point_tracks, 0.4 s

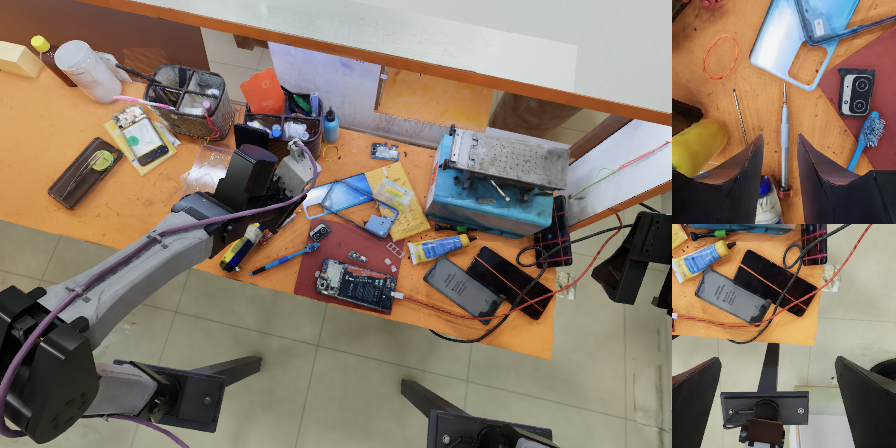R 372 63 447, 8 -24 97, 99 15 -4, 87. L -103 -31 742, 42 -18 89, 68 72 -17, 24. Camera 774, 0 -29 -96
0: (734.2, 325.1, 0.331)
1: (594.0, 268.9, 0.449)
2: (683.2, 282.5, 0.445)
10: (248.2, 218.8, 0.636)
11: (292.7, 216.6, 0.738)
12: (278.5, 201.2, 0.746)

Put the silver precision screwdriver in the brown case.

0: (734.3, 325.2, 0.331)
1: (594.1, 268.8, 0.449)
2: (683.3, 282.5, 0.444)
10: (248.1, 223.6, 0.660)
11: (290.3, 224.0, 0.764)
12: (276.8, 208.7, 0.773)
